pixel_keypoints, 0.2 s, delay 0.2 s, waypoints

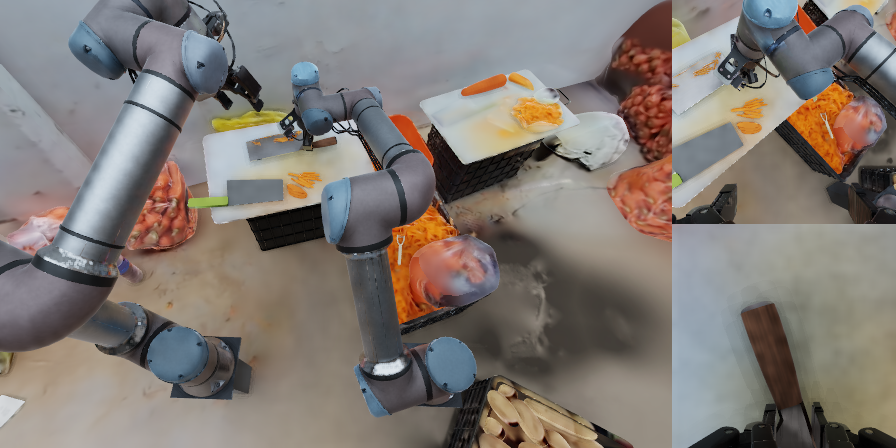R -93 -276 1247, -4 42 91, -5 91 -42, 31. L -198 -253 784, 36 44 82, 85 22 -49, 88. Camera 1441, 1 -48 -88

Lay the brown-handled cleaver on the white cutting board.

R472349504475369509473398498 L374261499428330499393324500
